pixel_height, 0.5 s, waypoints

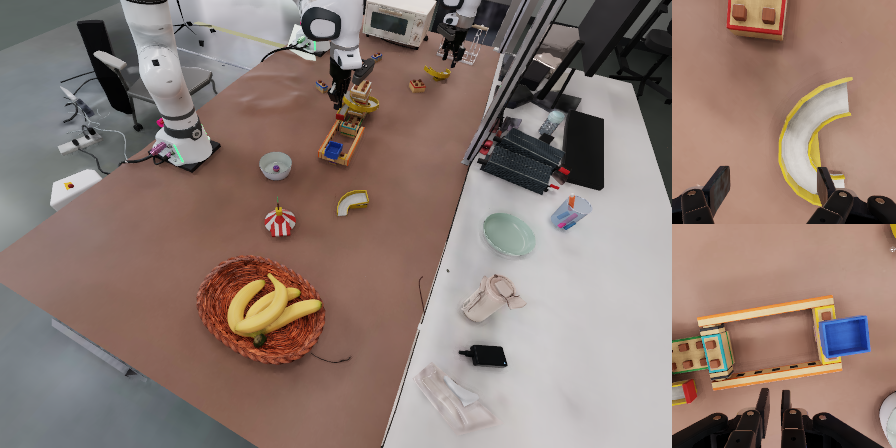R 51 649 1014, 0 100 -1, -46 -1 -89, 14. L 629 742 1591, 0 100 -1, -34 1 94, 75. Camera 851, 5 81 59, 100 -7 0

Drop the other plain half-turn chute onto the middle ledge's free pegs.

R338105202500500500501 L449063108501502500499
